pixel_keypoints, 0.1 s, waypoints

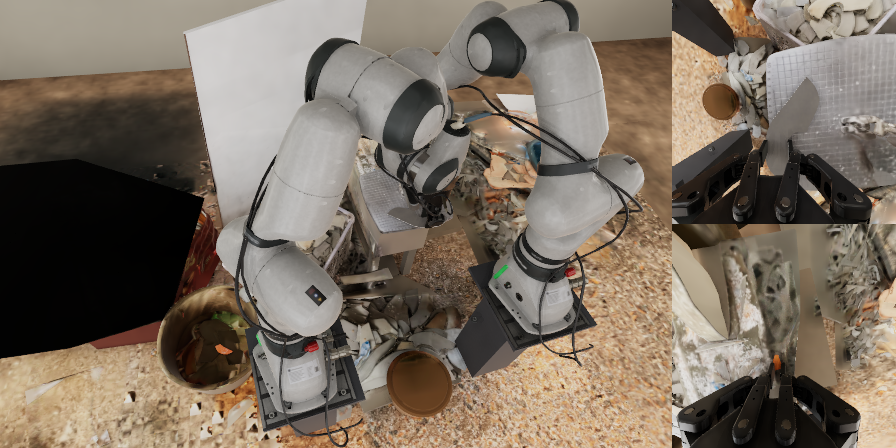R 246 -226 1457, -1 59 81, 100 -5 5, 14. L 268 -13 1222, -1 58 81, -15 -80 58, 37. Camera 990, 1 -59 -81

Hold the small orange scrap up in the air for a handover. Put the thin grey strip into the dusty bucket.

R576367500568406500573406500 L598454498589490489591498506
